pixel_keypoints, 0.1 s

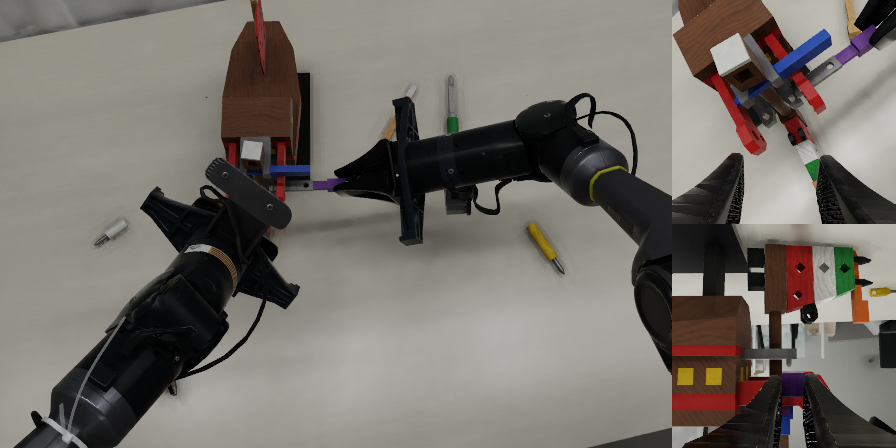R 15 -47 830, -90 16 41, 2 94 -33, 11. L -99 -2 758, 10 -34 94, 80 58 13, 39. Camera 904, 0 -33 -94

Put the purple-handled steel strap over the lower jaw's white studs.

R608407500505425497505450502 L374567500429525500378470500
